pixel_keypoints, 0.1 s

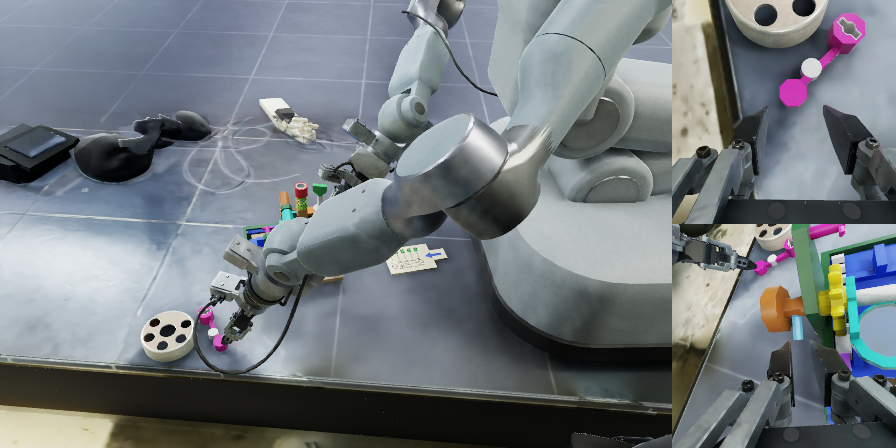R -35 29 1098, -57 81 14, -26 -34 90, 16. L -203 207 1019, -48 57 67, 28 -63 73, 43. Camera 873, 0 -76 -65

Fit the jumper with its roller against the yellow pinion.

R516450500485525503481517497 L416620503398647500386682504
